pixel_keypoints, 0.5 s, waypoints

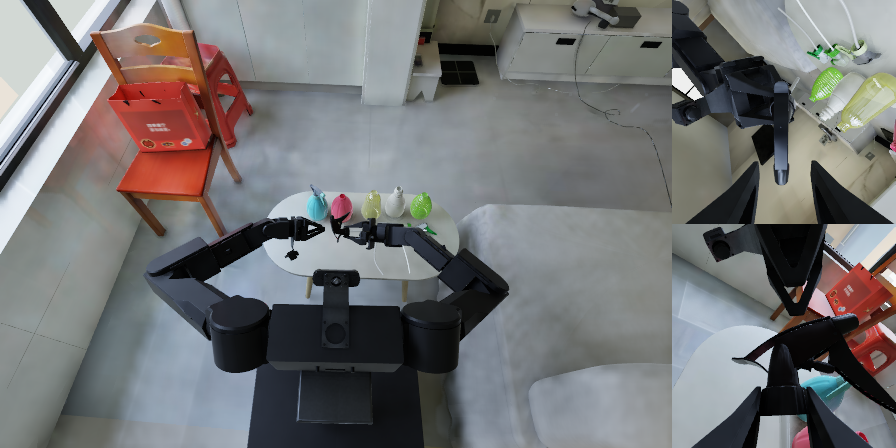R 38 26 1188, -94 -6 34, 4 -100 -6, 30. L -53 14 1159, 95 0 30, -30 -18 94, 36. Camera 1261, -1 -50 -86

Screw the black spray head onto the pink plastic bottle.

R547515503512519504512504505 L448505497482502494486507502
